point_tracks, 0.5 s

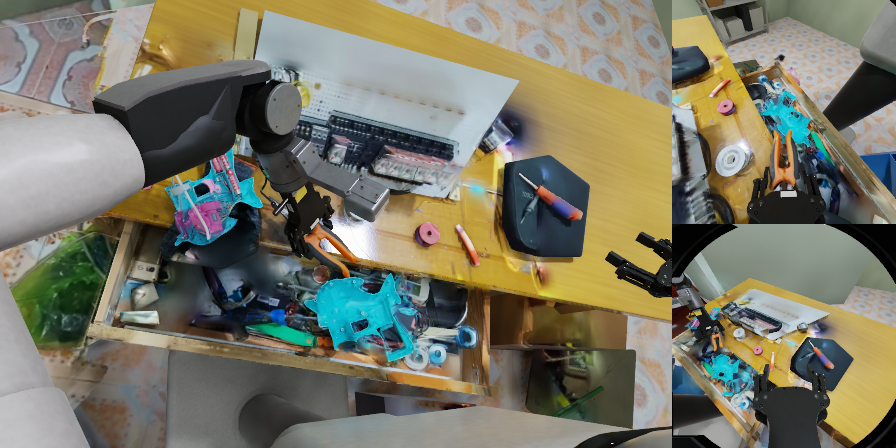R 430 39 618, -53 -55 65, 85 -33 42, 70. L -31 22 702, 22 61 76, -55 72 -42, 56. Camera 811, 30 -29 -91
0: (725.3, 306.2, 0.541)
1: (614.5, 262.1, 0.599)
2: (649.2, 239.9, 0.637)
10: (295.9, 188.1, 0.610)
11: (303.7, 254.7, 0.686)
12: (330.2, 220.7, 0.717)

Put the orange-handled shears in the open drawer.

10: (285.8, 199.4, 0.572)
11: (306.1, 253.4, 0.662)
12: (316.6, 234.9, 0.676)
